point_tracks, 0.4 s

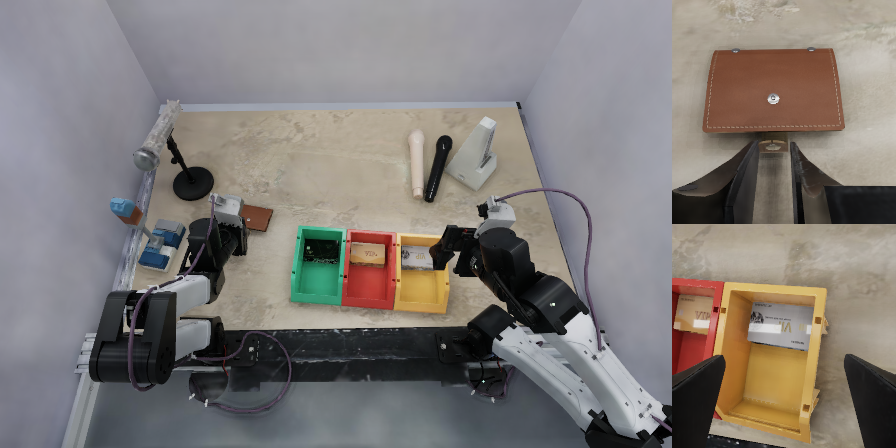R 252 55 839, -21 -45 87, 97 5 25, 86. L -243 16 1010, 20 -56 81, 98 18 -11, 19. Camera 933, 0 -48 -88
0: (482.4, 281.4, 0.734)
1: (430.4, 248.8, 0.825)
2: (474.2, 250.2, 0.852)
10: (222.4, 259.3, 0.913)
11: (249.5, 231.6, 1.008)
12: (235.1, 228.8, 1.012)

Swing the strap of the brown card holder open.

0: (482.4, 281.4, 0.734)
1: (430.4, 248.7, 0.825)
2: (474.2, 250.1, 0.852)
10: (222.3, 255.0, 0.908)
11: (248.1, 224.1, 0.996)
12: (238.4, 222.0, 0.999)
